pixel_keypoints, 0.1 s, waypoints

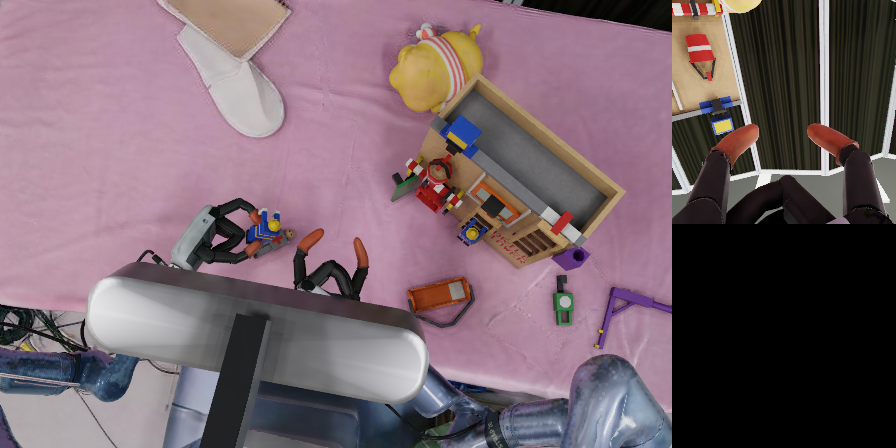R 3 21 846, 23 -95 23, -97 -25 -7, 43, tips 29 98 121, 23 133 140, 4 69 73, -14 77 67, -32 79 67. L -120 16 966, 100 1 -4, 2 -95 32, 22, tips -18 96 114, -2 117 148, 7 71 81, 25 77 72, 45 80 77. Camera 1111, 0 -18 -98

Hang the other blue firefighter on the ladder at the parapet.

R482650501526531501478513500t500501499i500500500l500500500 L377506491452498472451517478t500500500i500499500r500500500
